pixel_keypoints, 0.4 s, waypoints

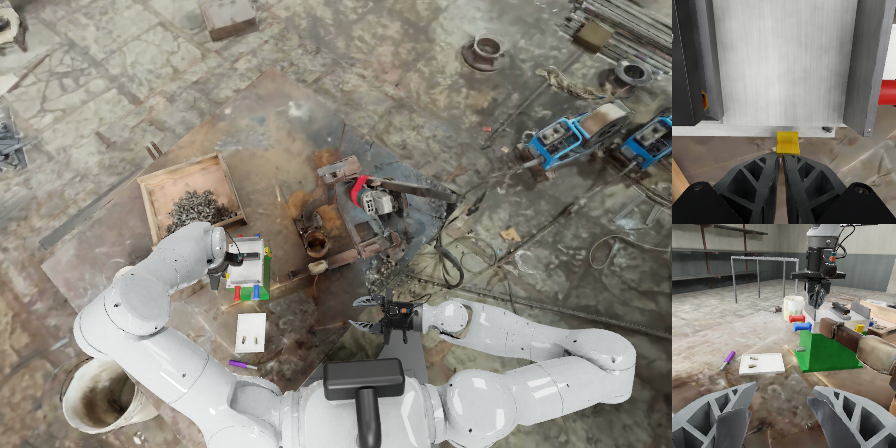R 55 248 998, -96 1 27, 11 -91 41, 42. L -348 149 1104, -9 41 91, 6 91 -40, 1. Camera 1213, -1 -41 -91

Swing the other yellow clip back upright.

R563638500519649502521619498 L376556501385577502385572499
